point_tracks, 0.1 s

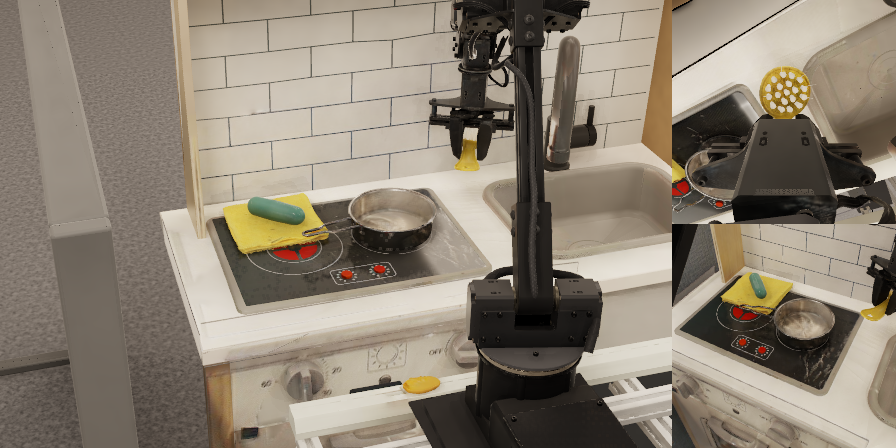R 156 -90 1268, -1 90 44, 98 9 -16, 21. Camera 640, 0 -86 -51
0: (476.4, 47.6, 1.215)
1: (452.2, 145.8, 1.271)
2: (487.0, 148.5, 1.265)

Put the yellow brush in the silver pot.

0: (460.9, 44.6, 1.204)
1: (445.3, 146.6, 1.252)
2: (462.7, 147.9, 1.249)
